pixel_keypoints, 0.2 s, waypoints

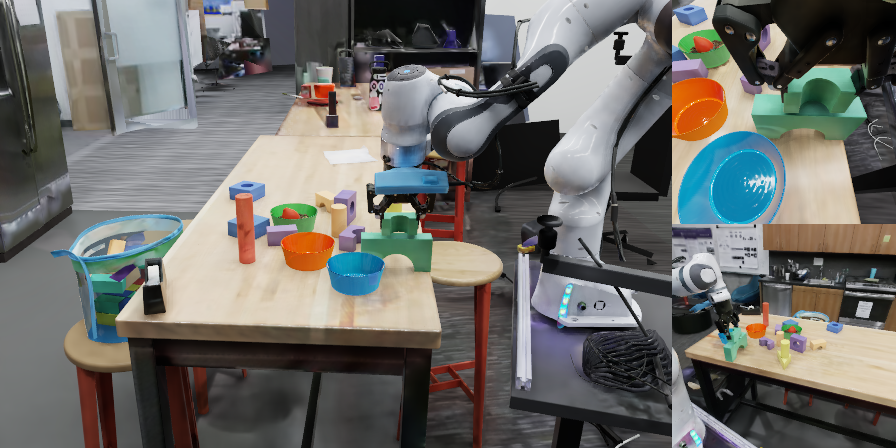R 134 3 1283, 2 81 59, 100 -1 -2, 70. Camera 569, 0 -93 -36

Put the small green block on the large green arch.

R564436504549507504572508504
